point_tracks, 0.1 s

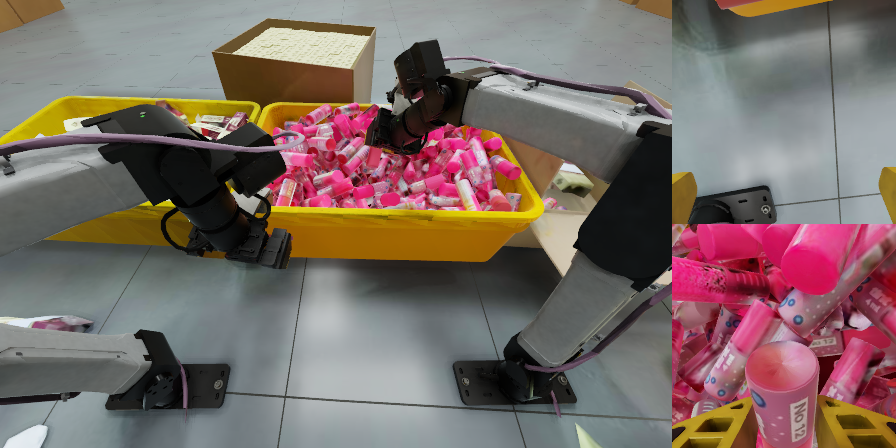R 96 -179 601, -35 2 94, 92 19 34, 28. L -148 54 452, 3 50 86, 99 13 -11, 94. Camera 566, 0 -64 -77
0: (411.3, 124.8, 0.489)
1: (369.2, 141.1, 0.593)
2: (387.7, 147.3, 0.609)
10: (220.3, 219.5, 0.349)
11: (281.2, 261.0, 0.446)
12: (217.3, 251.6, 0.458)

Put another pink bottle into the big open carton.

0: (446.9, 96.5, 0.437)
1: (398.3, 120.5, 0.546)
2: (415.6, 126.7, 0.557)
10: (220.2, 219.4, 0.349)
11: (281.3, 260.8, 0.446)
12: (217.1, 251.3, 0.458)
